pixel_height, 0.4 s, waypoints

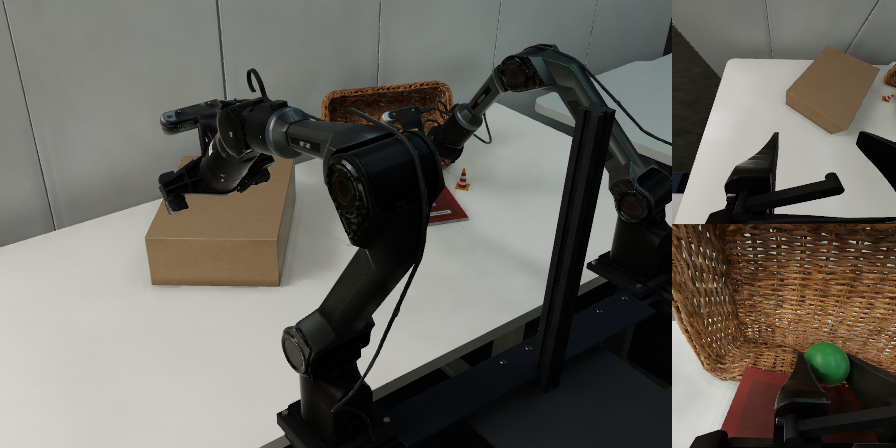R 126 765 1513, -38 50 78, 90 0 44, 43. L -187 544 955, -39 74 55, 81 0 58, 101. Camera 805, 0 53 85, 100 0 0

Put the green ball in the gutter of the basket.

R392154042501500501520 L205192262500500500501
